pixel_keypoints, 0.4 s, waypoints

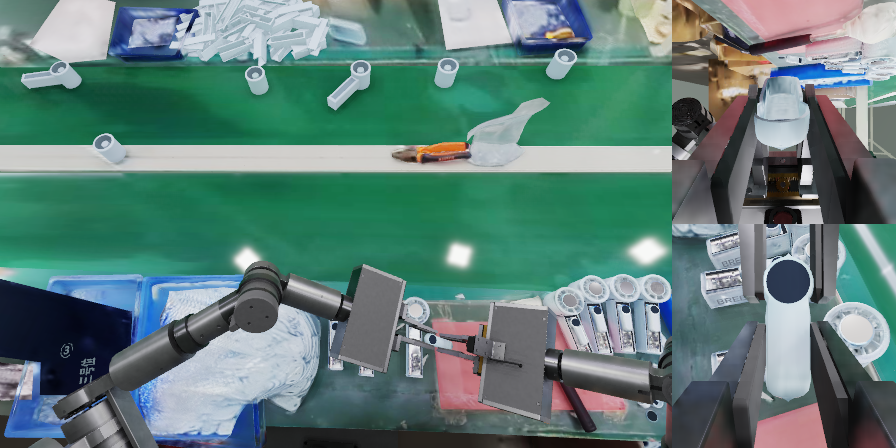R 190 206 609, -69 7 72, 28 -89 36, 16. L 157 195 610, 90 37 24, 28 -89 35, 18. Camera 794, -6 -38 -92

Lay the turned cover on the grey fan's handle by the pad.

R684700499608692502612666498 L530639499594644506588696494
